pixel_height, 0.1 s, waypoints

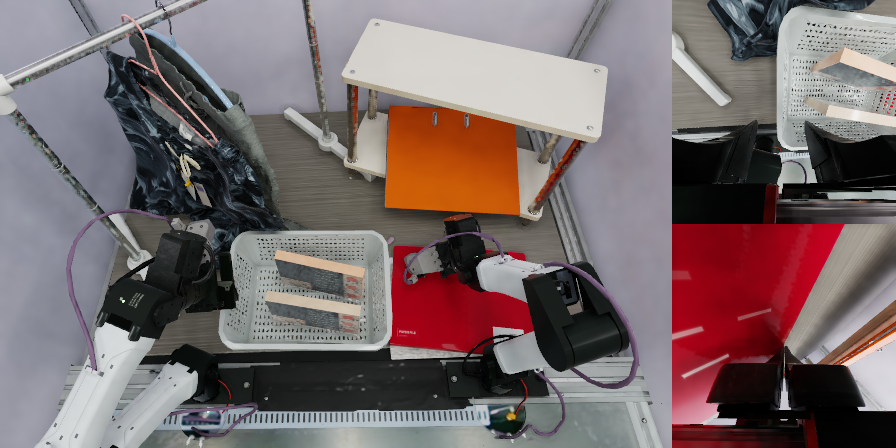R 277 947 493, -2 80 60, -28 -58 76, 0. L -258 792 312, 8 83 56, 99 -11 1, 72. Camera 961, -3 86 51, 100 3 0

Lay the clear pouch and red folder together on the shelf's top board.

R464267000492503500500 L216294169499501500501
